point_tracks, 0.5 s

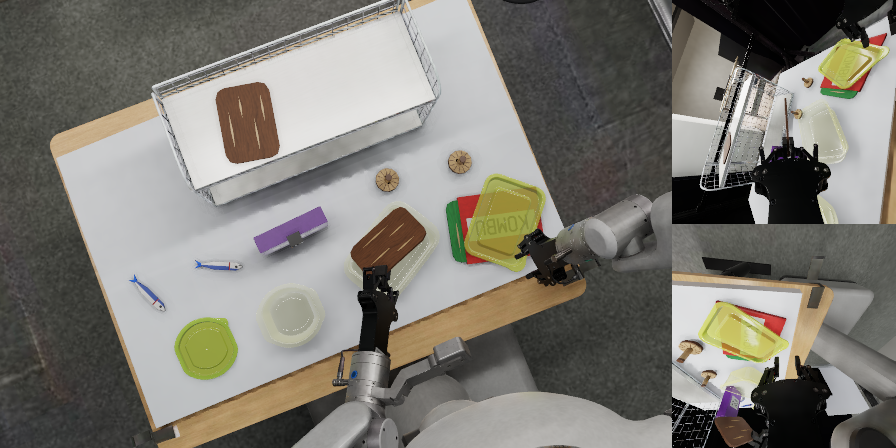R 316 65 1303, -25 23 94, 47 88 -9, 29. L 71 77 1221, 14 -87 47, 47 47 74, 4. Camera 1378, 0 -8 -100
0: (567.4, 248.5, 1.190)
1: (521.9, 250.3, 1.305)
2: (536.8, 276.7, 1.301)
10: (373.5, 347.9, 1.165)
11: (385.9, 277.2, 1.230)
12: (379.2, 270.6, 1.212)

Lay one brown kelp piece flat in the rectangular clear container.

10: (380.3, 347.0, 1.168)
11: (388.6, 282.1, 1.247)
12: (381.3, 275.8, 1.235)
